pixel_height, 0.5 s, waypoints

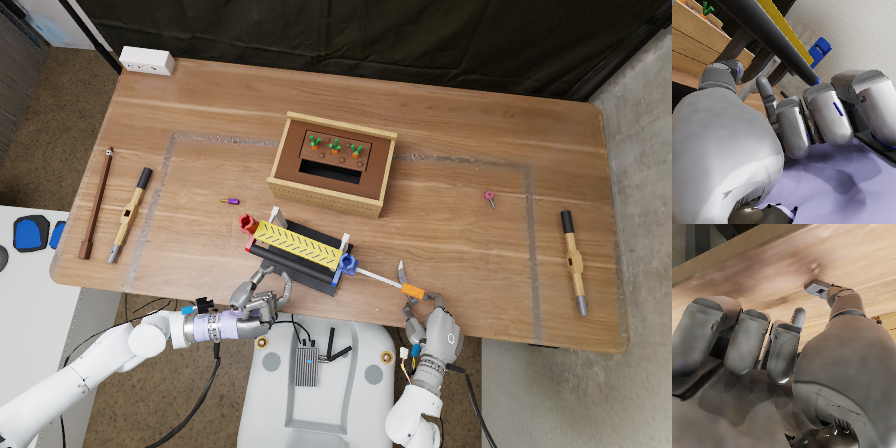R 196 856 39, -19 87 46, -91 2 -42, 31, tips -64 -140 231, -60 -179 231, -30 -142 132, -10 -145 128, 10 -152 121. L -126 759 102, 43 -26 86, 89 -4 -46, 19, tips -53 158 213, -52 186 215, -24 158 120, -4 160 116, 15 166 107. Camera 882, 0 96 27, 100 0 0

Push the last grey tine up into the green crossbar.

R413299006500501500491t502497499i501502500r500500500l500500500 L279271123500500500502t500501500i500499500r500500500
